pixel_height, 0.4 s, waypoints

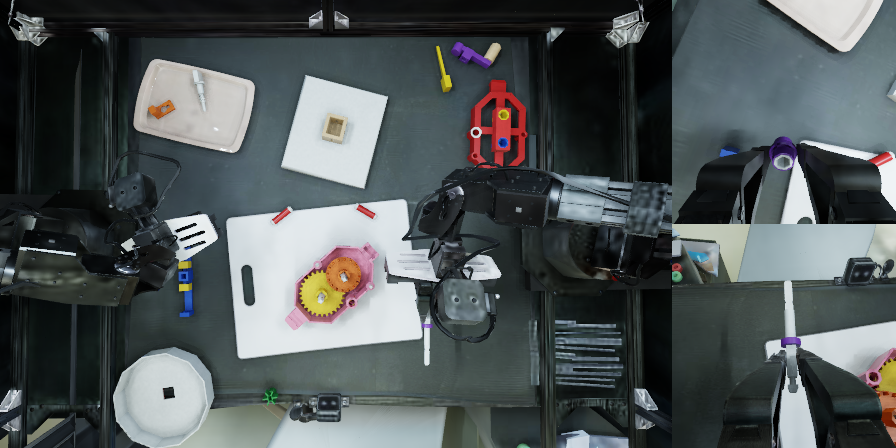R 147 543 -124, -4 54 -84, -100 -1 4, 7. L -241 631 18, 4 93 37, 93 -17 31, 21. Camera 701, 1 100 3, 100 -1 0

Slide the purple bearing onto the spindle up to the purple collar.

R333255156487524502493 L219253090544537505479
